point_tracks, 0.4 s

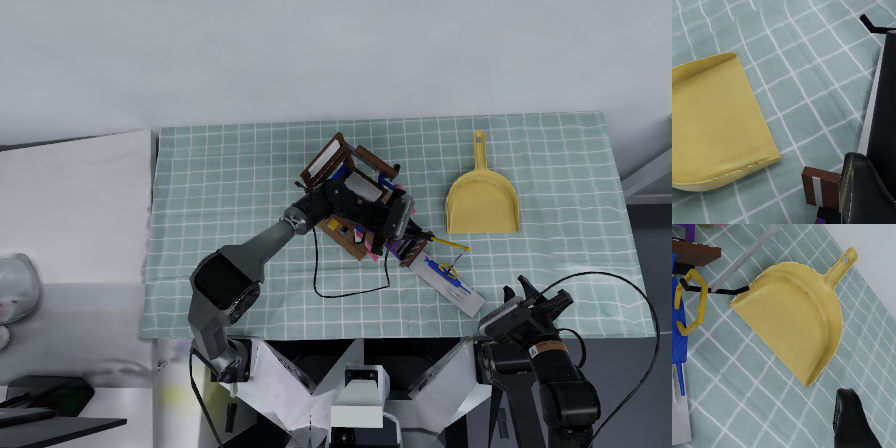R 333 117 772, 1 -61 79, 60 -63 -50, 27. L 169 18 911, 83 31 46, -35 94 0, 15. Camera 1062, -6 -30 -95
0: (541.8, 342.1, 0.677)
1: (506.9, 294.7, 0.784)
2: (527.8, 280.4, 0.760)
10: (369.8, 214.6, 0.856)
11: (410.8, 239.9, 0.911)
12: (416.5, 224.9, 0.911)

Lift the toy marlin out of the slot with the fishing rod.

0: (541.9, 342.1, 0.677)
1: (506.8, 294.9, 0.784)
2: (528.0, 280.3, 0.760)
10: (371.4, 214.0, 0.856)
11: (413.4, 235.5, 0.913)
12: (416.5, 226.9, 0.913)
